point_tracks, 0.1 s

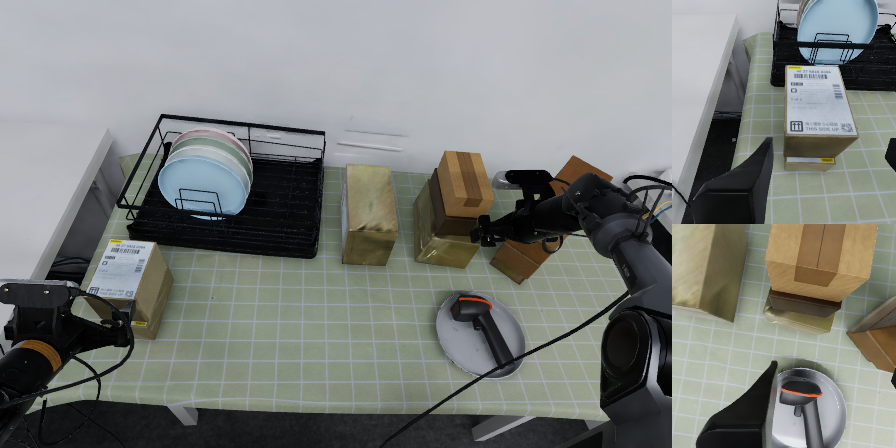R 303 19 737, -20 22 95, 98 -5 21, 98. L -364 125 604, -5 -27 96, 99 8 7, 99. Camera 765, 11 -61 -79
0: (546.3, 219.2, 0.623)
1: (471.6, 236.1, 0.725)
2: (528.7, 232.7, 0.750)
10: (42.0, 353.1, 0.489)
11: (134.8, 309.5, 0.609)
12: (53.2, 304.3, 0.600)

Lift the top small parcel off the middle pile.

0: (542.7, 197.0, 0.619)
1: (468.4, 216.0, 0.723)
2: (527.3, 215.0, 0.746)
10: (41.9, 353.4, 0.489)
11: (135.2, 309.6, 0.609)
12: (52.6, 304.4, 0.600)
